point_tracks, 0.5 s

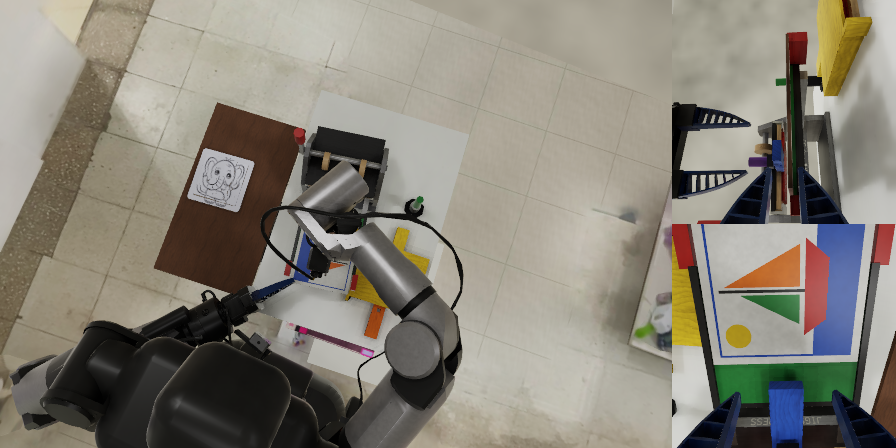R -11 4 1123, 1 17 98, -98 -21 4, 60. L -105 125 1167, 89 -45 7, 1 17 98, 17. Camera 1245, 0 -18 -98
0: (329.6, 215.1, 1.005)
1: (349.3, 230.1, 1.121)
2: (312.1, 222.0, 1.124)
10: (238.1, 306.9, 1.158)
11: (288.6, 281.9, 1.185)
12: (287.0, 280.7, 1.149)

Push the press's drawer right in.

0: (329.0, 217.0, 1.005)
1: (346.2, 232.1, 1.121)
2: (313.4, 224.9, 1.124)
10: (205.9, 304.3, 1.131)
11: (259.8, 281.6, 1.157)
12: (257.9, 282.4, 1.119)
